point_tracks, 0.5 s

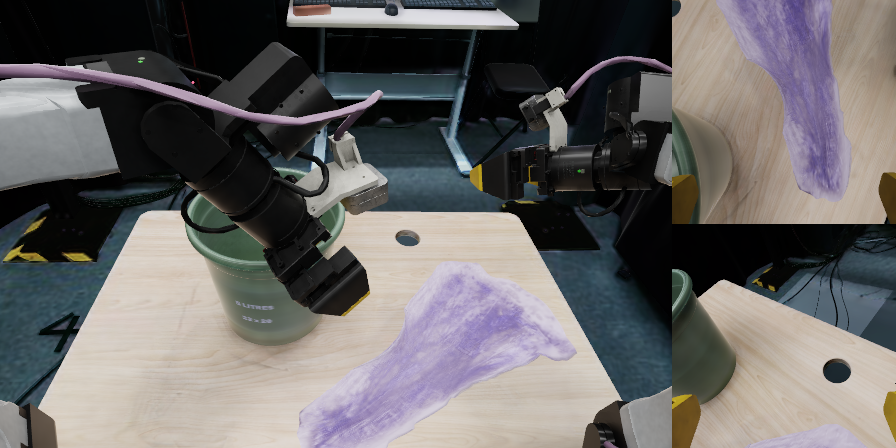R 228 -76 626, -73 -5 68, 68 -20 71, 94. L -7 43 463, 49 52 70, 45 54 -71, 93. Camera 563, 2 -77 -63
0: (586.4, 168.1, 0.544)
1: (475.6, 176.5, 0.586)
2: (508.7, 167.3, 0.666)
10: (261.1, 201.9, 0.379)
11: (355.1, 298.7, 0.423)
12: (308.7, 234.2, 0.504)

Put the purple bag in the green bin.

0: (637.2, 140.9, 0.495)
1: (513.7, 151.9, 0.566)
2: (563.1, 150.6, 0.627)
10: (362.4, 234.2, 0.400)
11: (431.4, 317.3, 0.458)
12: (373.4, 257.2, 0.525)
